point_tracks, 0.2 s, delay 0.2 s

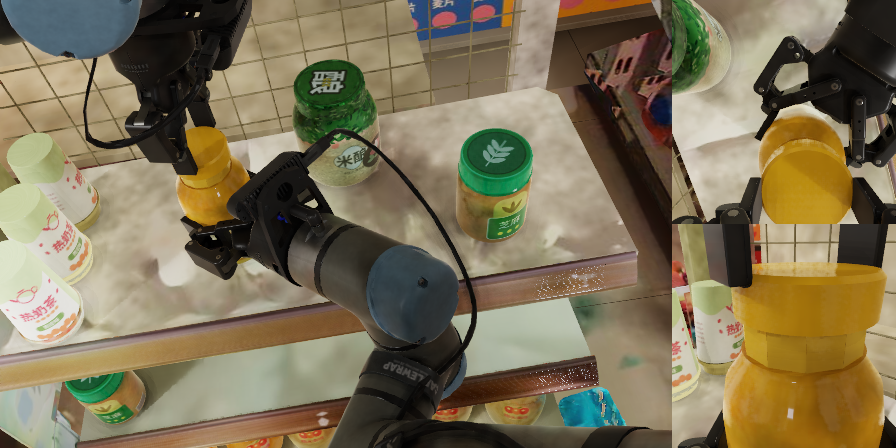R -139 -28 752, -68 -32 66, 66 -65 38, 83. L -144 -82 670, 13 60 79, -17 80 -58, 61. Camera 908, -13 -60 -79
0: (280.6, 233.2, 0.673)
1: (181.6, 228.4, 0.733)
2: (246.9, 171.7, 0.772)
10: (153.8, 49.3, 0.575)
11: (183.4, 173.9, 0.647)
12: (206.4, 116.0, 0.694)

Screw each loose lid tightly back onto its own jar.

0: (280.6, 233.2, 0.673)
1: (189.3, 221.7, 0.737)
2: (239.9, 177.7, 0.767)
10: (157.4, 59.3, 0.584)
11: (188.1, 176.0, 0.659)
12: (206.8, 127.9, 0.698)
